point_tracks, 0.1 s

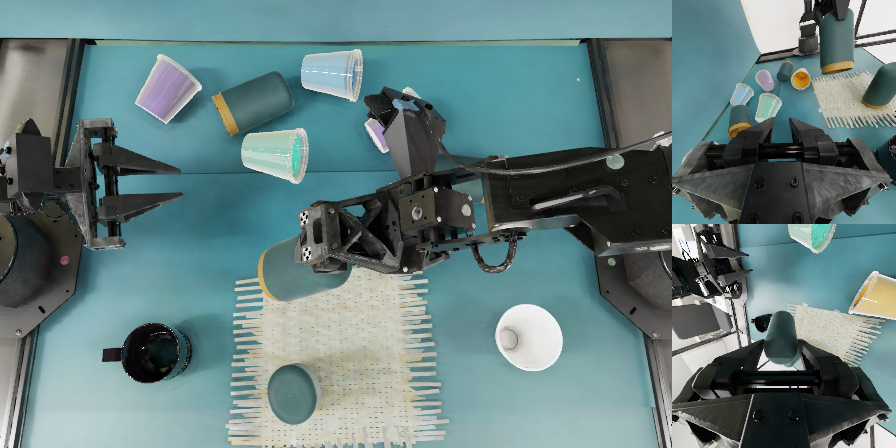R -9 32 483, -62 23 75, 78 7 62, 56. L -205 -52 586, 95 -8 31, 12 99 -10, 24. Camera 677, 0 -28 -96
0: (413.6, 228.9, 0.394)
1: (296.2, 254.2, 0.460)
2: (354.8, 256.4, 0.507)
10: (63.5, 188.1, 0.549)
11: (173.5, 200.1, 0.584)
12: (170.5, 165.4, 0.589)

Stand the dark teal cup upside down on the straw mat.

0: (417.8, 281.6, 0.351)
1: (315.4, 312.6, 0.439)
2: (381.5, 300.7, 0.471)
10: (69.6, 177.4, 0.542)
11: (180.4, 183.4, 0.592)
12: (173.8, 149.5, 0.596)
